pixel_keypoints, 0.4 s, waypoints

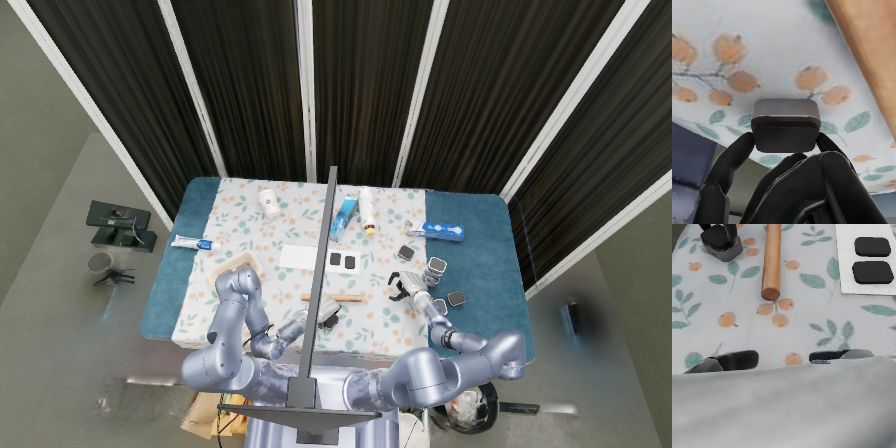R 196 237 1356, -77 34 54, 2 -83 55, 44, tips -14 90 125, -25 126 141, -30 80 93, -38 85 71, -52 85 59. L -23 330 1316, 39 72 58, 62 -67 41, 50, tips 23 88 123, 42 131 138, 34 78 80, 43 82 63, 56 84 49. Camera 1329, 1 -52 -86

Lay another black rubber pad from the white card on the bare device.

R584586500555609502554589498t500500500i500500500r500500500 L479611500501629502486655499t500500500i500500500
